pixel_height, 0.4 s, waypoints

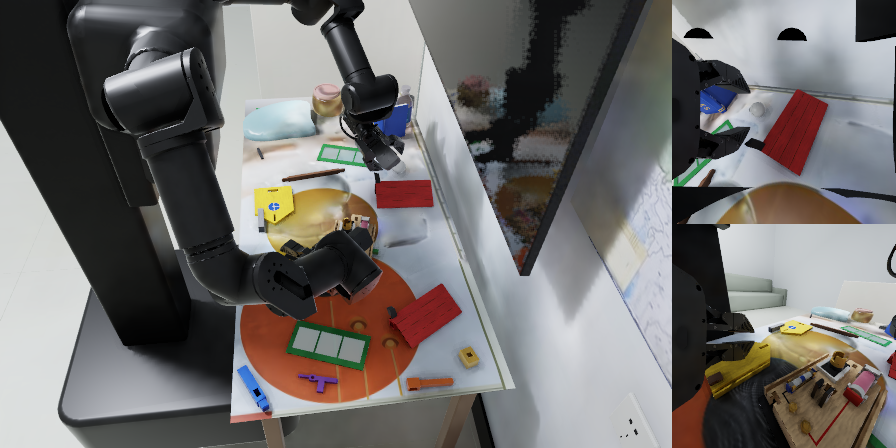R -121 972 860, -56 47 69, 40 87 -27, 17. L 159 954 1214, 42 76 50, -76 59 -26, 68. Camera 1032, 0 71 70, 100 0 0

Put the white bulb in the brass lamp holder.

R288252060500500500499 L392161064504500502501
